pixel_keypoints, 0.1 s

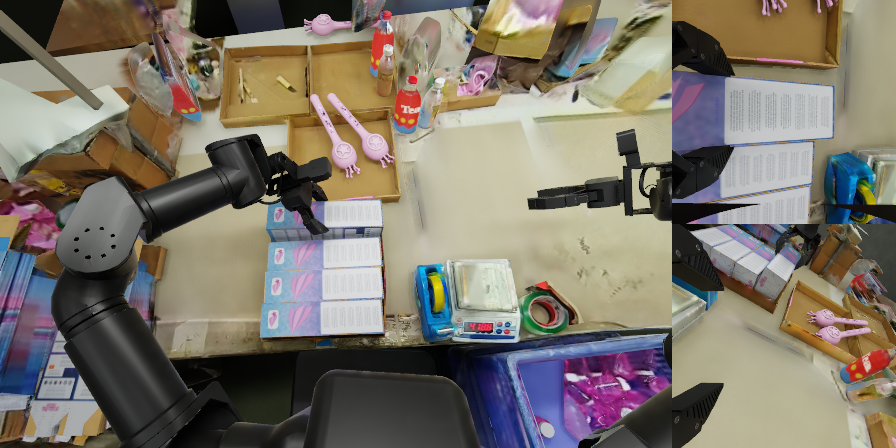R 483 -60 762, -70 7 71, 68 -24 69, 107. L -30 -19 846, 44 40 80, 1 89 -45, 81. Camera 909, -8 -36 -93

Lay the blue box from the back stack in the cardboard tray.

R749455500682473496694458503 L468457506490507510490468501
